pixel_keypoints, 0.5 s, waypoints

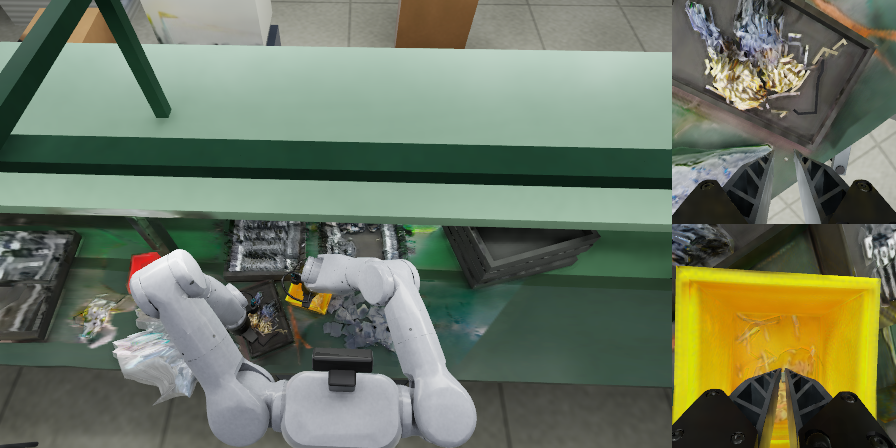R -96 240 1416, -19 37 91, 27 -87 41, 2. L -291 350 1284, 0 52 86, 75 56 -35, 15. Camera 1382, -1 -52 -86

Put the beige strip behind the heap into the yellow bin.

R476592507471612504474597508 L401647500414671499404657501
